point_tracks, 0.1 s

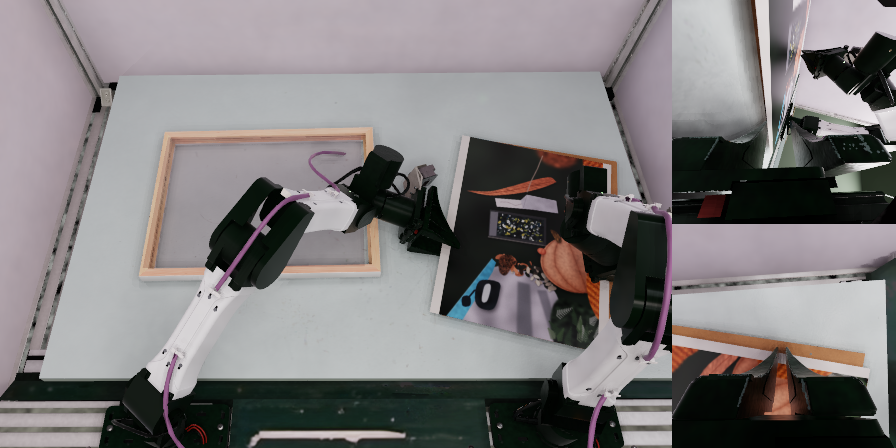R 501 89 996, 76 38 53, -8 86 -51, 10. L 209 39 1030, 93 33 15, 30 -46 -84, 35. Camera 942, -2 -50 -87
0: (580.3, 250.1, 0.933)
1: (614.4, 266.1, 1.003)
2: (617.4, 281.4, 0.988)
10: (389.7, 224.0, 1.011)
11: (456.4, 238.7, 1.007)
12: (442.3, 251.5, 1.053)

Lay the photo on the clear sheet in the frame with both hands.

0: (578.7, 251.6, 0.934)
1: (611.1, 267.9, 1.007)
2: (614.3, 283.1, 0.992)
10: (391.3, 214.0, 0.987)
11: (461.3, 225.5, 0.963)
12: (451.8, 239.6, 1.009)
